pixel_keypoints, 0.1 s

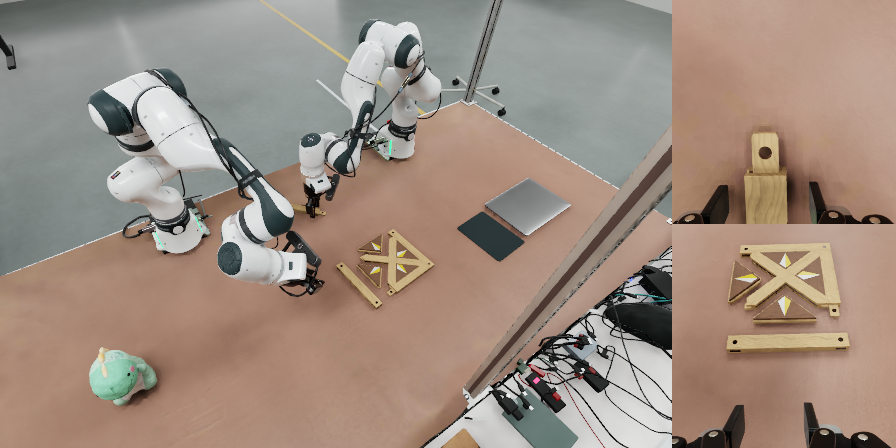R -60 160 1083, 48 24 84, 62 59 -52, 46. L -88 -54 1509, 0 66 75, -25 72 -64, 60. Camera 1104, 1 -67 -75

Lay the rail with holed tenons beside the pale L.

R456573500474571498485590502 L478448501476492498483468503
